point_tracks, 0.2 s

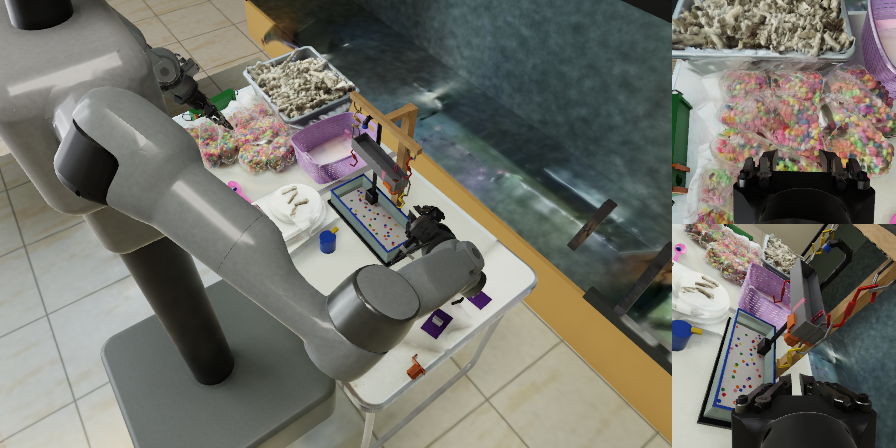R 184 -34 1123, -10 -35 93, 68 -71 -19, 13. L -344 -318 1486, 43 32 84, 57 62 -53, 55. Camera 1059, 0 -63 -77
0: (427.3, 228.0, 1.012)
1: (408.2, 214.8, 1.126)
2: (418.0, 205.0, 1.120)
10: (201.4, 102.9, 1.385)
11: (232.5, 129.3, 1.466)
12: (221.8, 117.2, 1.506)

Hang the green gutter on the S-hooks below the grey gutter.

0: (426.9, 228.2, 1.013)
1: (407.9, 214.8, 1.127)
2: (417.5, 205.2, 1.121)
10: (193.3, 96.3, 1.422)
11: (223.8, 121.9, 1.507)
12: (212.2, 110.6, 1.545)
